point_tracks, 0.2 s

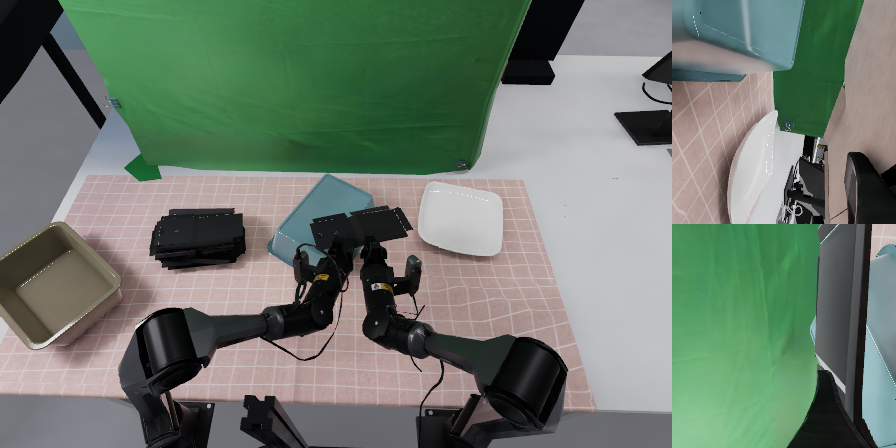R 78 54 865, -5 -63 78, 3 78 63, 39. L 29 46 876, 35 -58 73, 0 -78 -62, 4. Camera 941, 0 -56 -83
0: (377.9, 288.5, 0.772)
1: (371.0, 238.2, 0.847)
2: (370.2, 257.5, 0.884)
10: (329.4, 280.8, 0.788)
11: (348.7, 240.3, 0.868)
12: (348.5, 248.3, 0.883)

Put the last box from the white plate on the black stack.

0: (377.9, 288.6, 0.772)
1: (370.9, 238.0, 0.847)
2: (370.2, 257.8, 0.884)
10: (329.1, 280.7, 0.787)
11: (348.4, 241.0, 0.869)
12: (348.2, 247.6, 0.882)
